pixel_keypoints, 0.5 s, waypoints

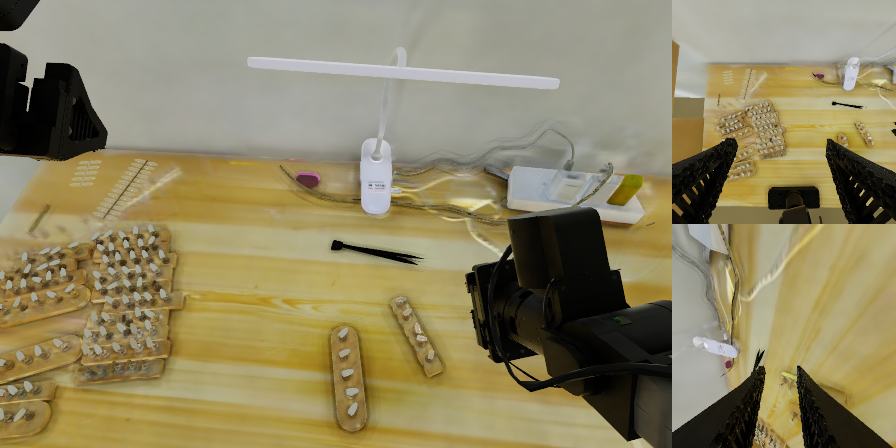R 177 90 519, -8 1 100, 18 98 0, 36. L -246 -77 351, 10 7 99, 99 8 -10, 94. Camera 559, -4 -56 -83

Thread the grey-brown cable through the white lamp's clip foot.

R695619491639546488645617497 L094270500
